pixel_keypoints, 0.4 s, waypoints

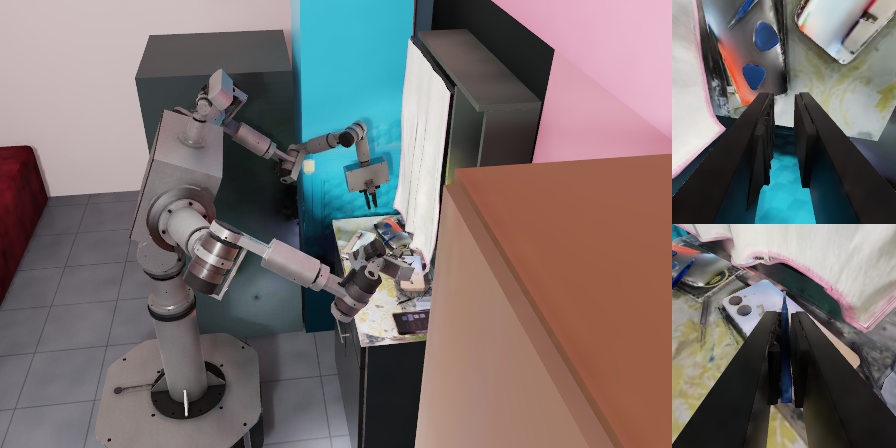R 214 133 1940, 54 11 84, 76 37 -54, 7. L 124 -72 2170, 17 80 58, -96 27 -8, 14. Camera 1265, 0 -83 -56

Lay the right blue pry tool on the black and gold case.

R541529556558528551563531553 L530426500530472500541467500
